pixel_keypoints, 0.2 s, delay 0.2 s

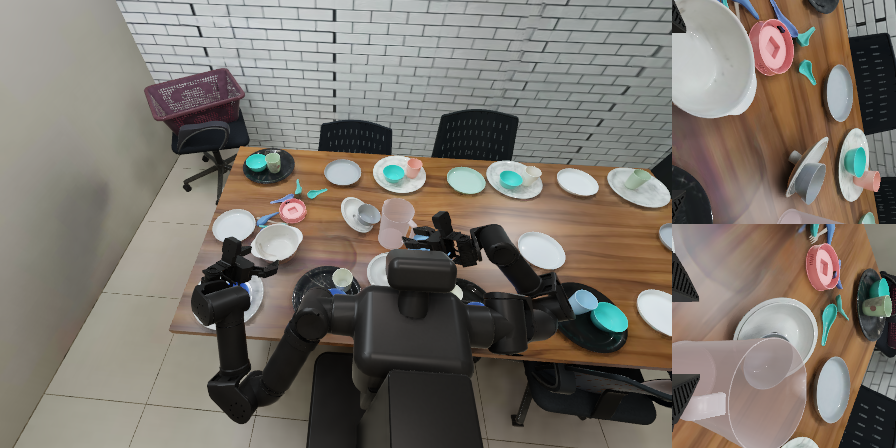R 277 43 1182, -50 -12 85, 77 -51 38, 56. L -243 108 1106, 39 -22 89, 88 38 -29, 108. Camera 1187, 0 -60 -80

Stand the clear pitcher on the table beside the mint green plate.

R608519510577518511588504507
